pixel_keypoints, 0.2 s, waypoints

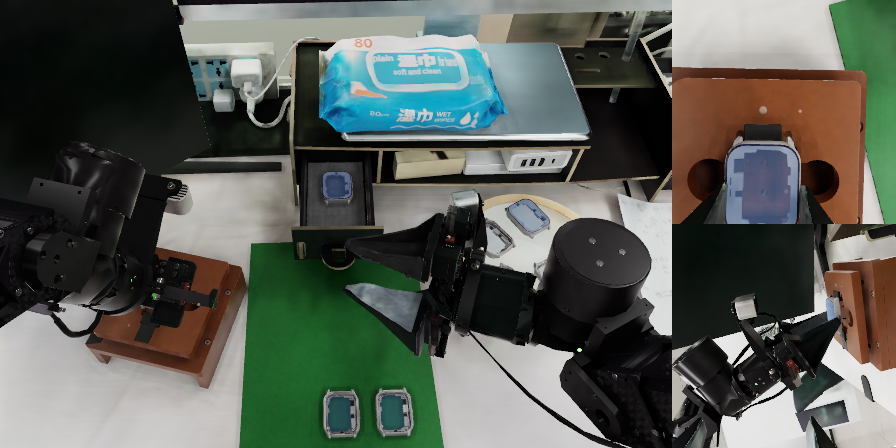R 19 40 500, -94 -20 27, 2 77 64, 48. L -185 71 594, 9 23 97, 97 21 -13, 36. Camera 604, 0 -60 -80

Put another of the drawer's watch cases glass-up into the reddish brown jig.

R660619500521523497521612503 L269585510344613510303599507
